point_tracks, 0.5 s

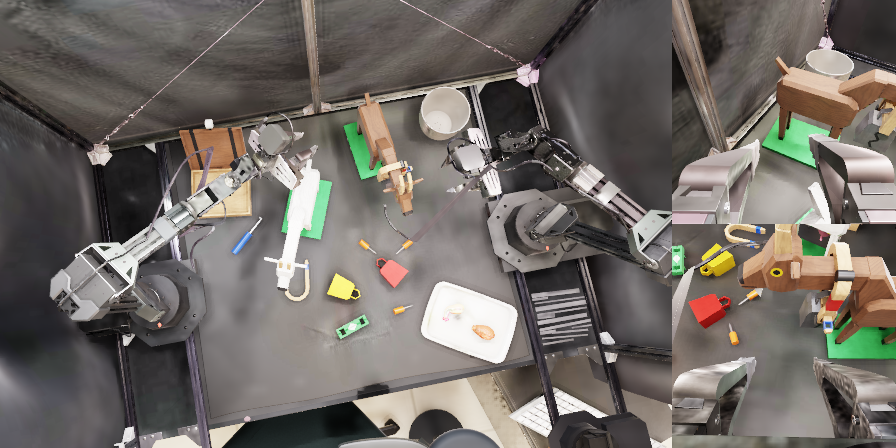R 250 -102 1163, -63 29 72, -30 -95 11, 49. L -67 -182 1160, 69 -45 57, 65 74 -19, 39. Camera 1346, 1 -15 -99
0: (492.6, 158.2, 1.076)
1: (452.3, 192.9, 1.159)
2: (442.3, 164.0, 1.167)
10: (265.1, 163.2, 1.091)
11: (314.4, 151.9, 1.154)
12: (297.8, 133.4, 1.165)

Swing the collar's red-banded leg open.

0: (468.0, 144.1, 1.132)
1: (427.0, 178.9, 1.201)
2: (417.8, 150.9, 1.211)
10: (288.5, 164.7, 1.089)
11: (337.8, 164.7, 1.155)
12: (325.2, 142.3, 1.167)
